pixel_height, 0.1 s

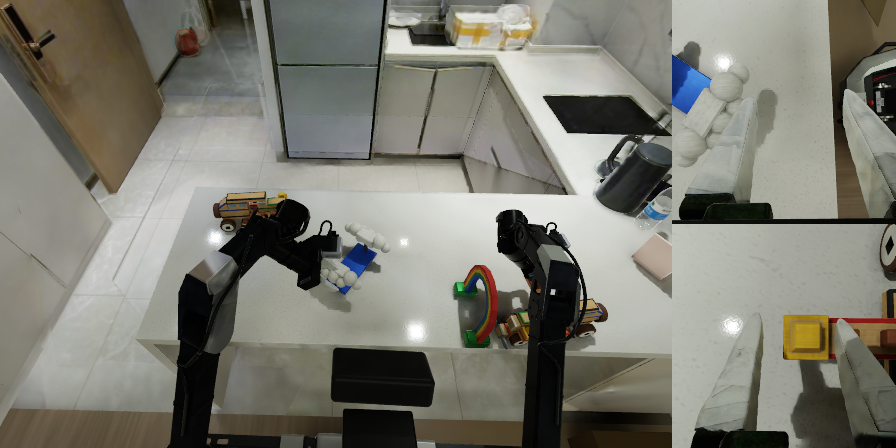R 583 849 543, 70 71 9, 12 1 -99, 42. L -7 707 430, 68 73 -1, -3 0 -100, 50. Camera 957, 0 77 64, 100 -1 0

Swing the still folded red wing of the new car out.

R536268116500500499501 L331277250500500500501
